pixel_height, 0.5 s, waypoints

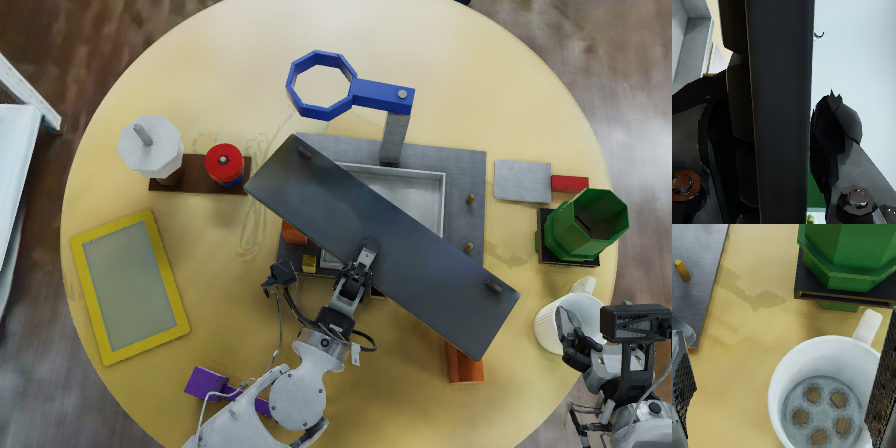R 342 726 117, -3 46 89, 100 0 4, 74. L 50 799 223, 42 6 91, 6 -100 3, 22. Camera 918, 0 95 31, 100 0 0

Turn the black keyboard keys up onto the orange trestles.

R589311191500500500501 L371246129502502498478
